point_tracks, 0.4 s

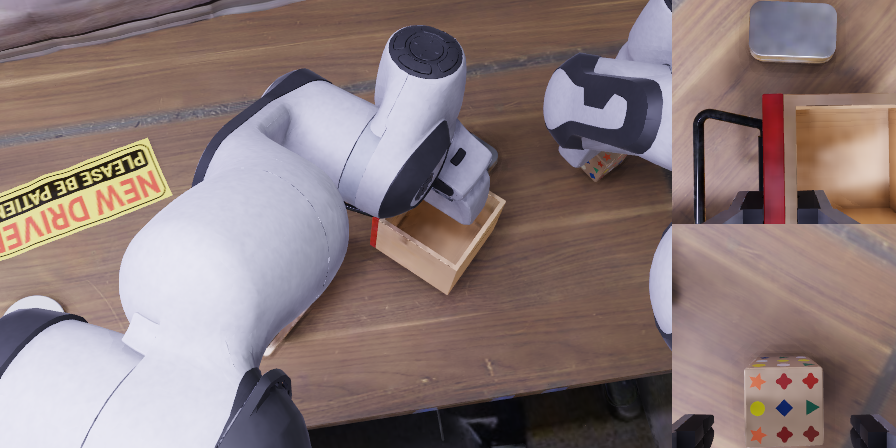R 368 -121 1061, 2 36 93, 80 -57 20, 77. L 83 -46 993, 0 40 92, 81 54 -24, 15. Camera 1018, 0 -38 -93
0: (644.2, 85.0, 0.949)
1: (586.9, 152.8, 1.051)
2: (640.3, 112.7, 1.071)
10: (411.3, 138.8, 0.883)
11: (414.8, 194.5, 0.989)
12: (391.5, 179.7, 0.997)

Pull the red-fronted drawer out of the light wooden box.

0: (648.4, 80.4, 0.943)
1: (588.8, 149.9, 1.043)
2: (641.4, 110.1, 1.065)
10: (414.6, 141.4, 0.890)
11: (416.3, 193.1, 0.998)
12: (396.4, 180.6, 1.004)
